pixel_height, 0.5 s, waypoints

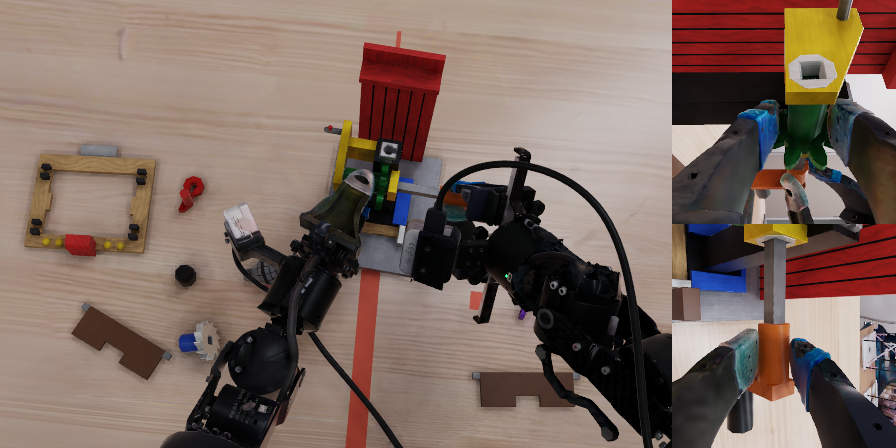R 111 785 301, -37 62 69, 13 -70 70, 16. L 27 789 317, 47 -1 89, 0 -100 -1, 26. Camera 909, 0 94 33, 100 0 0

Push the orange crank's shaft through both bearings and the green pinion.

R454198124500500500484 L363183122501499499499
